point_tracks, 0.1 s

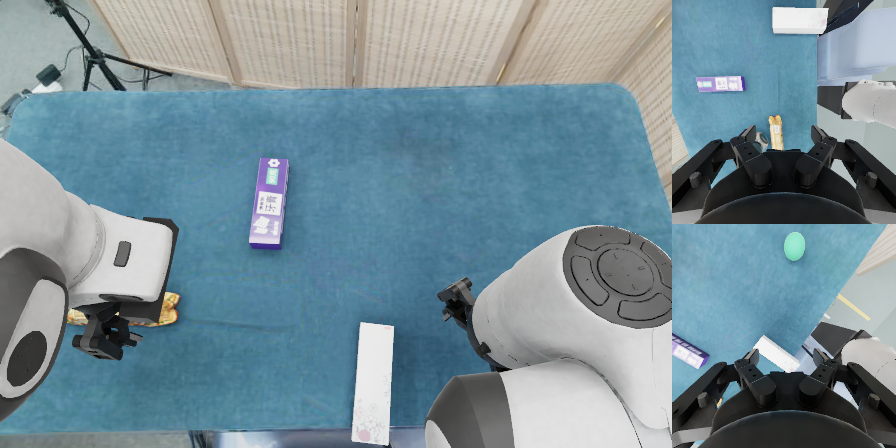R 175 155 579, 0 38 92, 54 78 -32, 85. L -232 89 539, -1 37 93, -8 93 -37, 85. Camera 843, -1 -38 -92
0: (505.0, 329.6, 0.468)
1: (447.4, 310.8, 0.596)
2: (499.8, 381.6, 0.562)
10: (91.9, 271.0, 0.428)
11: (130.6, 343.7, 0.520)
12: (151.5, 256.8, 0.559)

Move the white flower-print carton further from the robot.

0: (468.3, 340.2, 0.491)
1: (412.4, 327.4, 0.615)
2: (477.0, 380.5, 0.589)
